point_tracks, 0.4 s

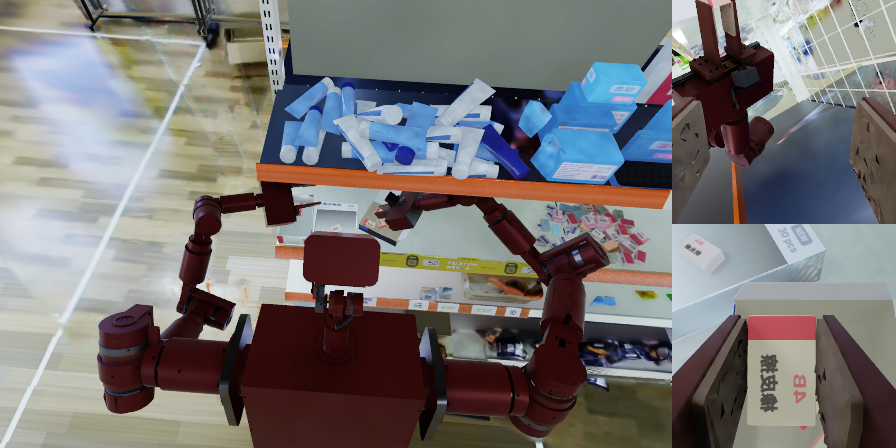R 136 -36 1155, -62 12 77, 49 -71 51, 20. L -59 -82 1064, 94 -14 30, -17 -98 10, 47. Camera 1029, 2 -55 -83
0: (413.6, 205.3, 1.062)
1: (379.1, 216.6, 1.144)
2: (384.9, 207.1, 1.165)
10: (270.4, 199.2, 1.028)
11: (312.2, 182.1, 1.067)
12: (316.3, 206.0, 1.061)

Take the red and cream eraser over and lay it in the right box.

0: (413.6, 205.3, 1.062)
1: (380.0, 215.1, 1.147)
2: (384.0, 208.5, 1.162)
10: (284.5, 202.6, 1.019)
11: (326.6, 193.3, 1.074)
12: (321.0, 215.5, 1.097)
